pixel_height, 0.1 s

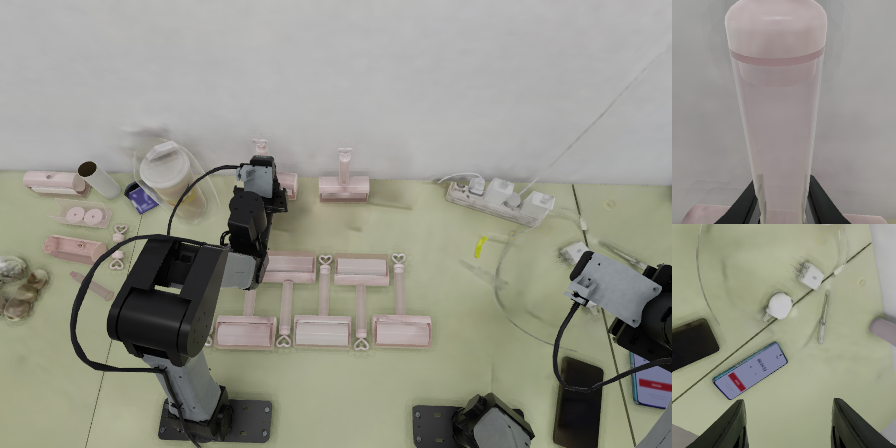R 386 496 99, 31 88 35, 44 -46 77, 43. L -145 708 430, 5 19 98, 100 0 -6, 20. Camera 811, 0 92 39, 100 0 0

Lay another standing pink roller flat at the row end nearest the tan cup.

R637305314500500500501 L265167126503500499480
